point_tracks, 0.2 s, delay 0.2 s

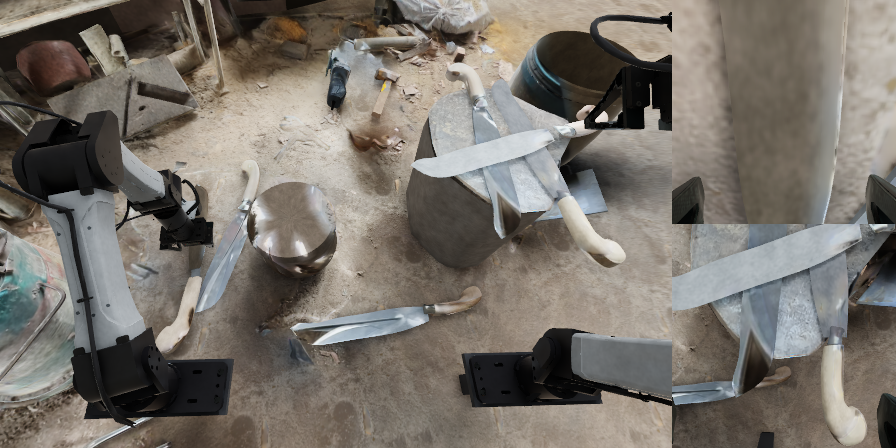R 374 -131 394, -5 4 100, 100 0 5, 98. L -389 58 862, -5 49 87, 99 -11 12, 82. Camera 820, 3 -49 -87
0: (770.1, 68.9, 0.274)
1: (588.2, 118.9, 0.391)
2: (677.2, 121.0, 0.397)
10: (178.2, 224.0, 0.758)
11: (214.2, 243.1, 0.868)
12: (175.7, 247.3, 0.856)

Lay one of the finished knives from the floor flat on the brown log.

10: (179.1, 225.1, 0.762)
11: (214.7, 244.2, 0.873)
12: (176.6, 248.4, 0.861)
